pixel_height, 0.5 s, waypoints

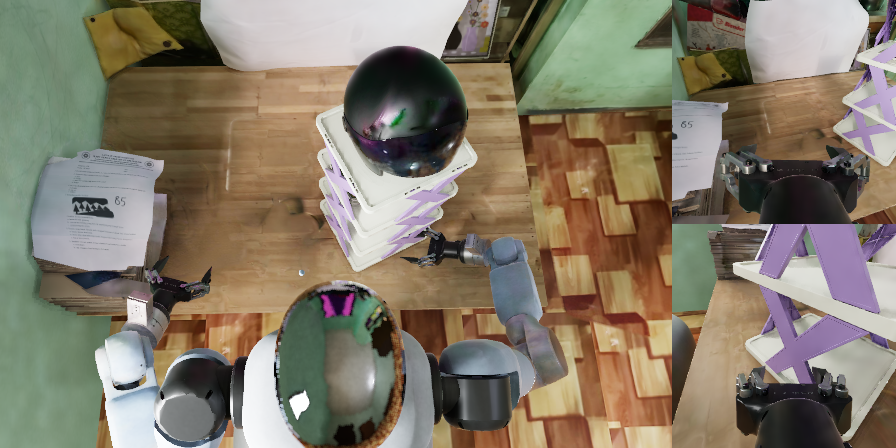R 222 1432 422, -83 51 23, 26 -2 97, 72. L -326 1153 300, 19 59 78, 97 1 -24, 103. Camera 1493, 1 95 32, 100 -1 0

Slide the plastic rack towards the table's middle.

R393266060499490505499
